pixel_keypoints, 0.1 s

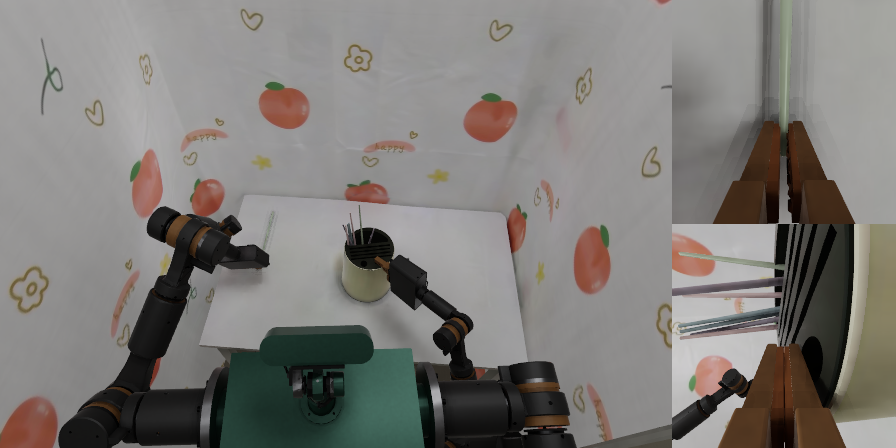R 122 105 1145, -67 -49 56, 13 66 74, 0. L -259 140 1346, 28 34 90, 96 -8 -27, 2. Camera 1207, -2 -57 -82

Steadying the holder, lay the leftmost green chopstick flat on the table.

L405550503424564503421565501
